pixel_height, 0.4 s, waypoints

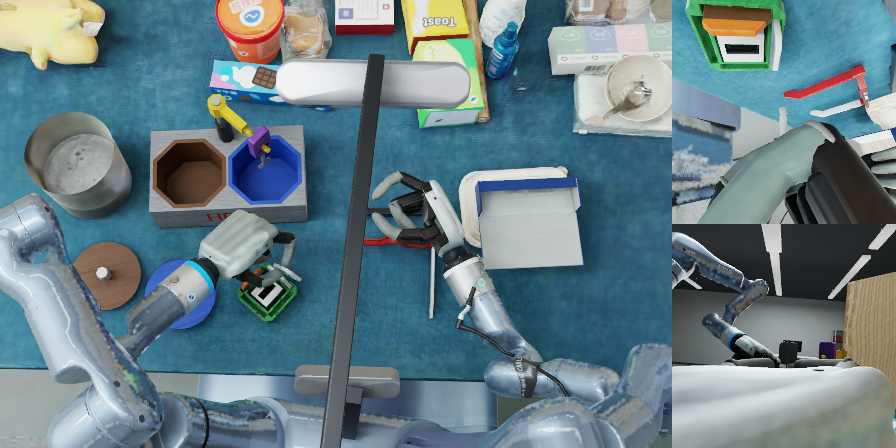R 58 1162 393, -93 -37 0, 3 -8 100, 20, tips -13 103 112, -28 124 134, -31 81 85, -49 78 81, -63 79 64. L -80 1237 316, 68 66 -33, 54 -14 83, 5, tips 12 103 108, 35 114 131, 29 80 71, 47 78 67, 63 84 55. Camera 1356, 0 95 30, 100 0 0

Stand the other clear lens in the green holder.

R376207194500500500506t500500499i500499500m500500500r500500500 L259276095519514546495t500500500r500500500
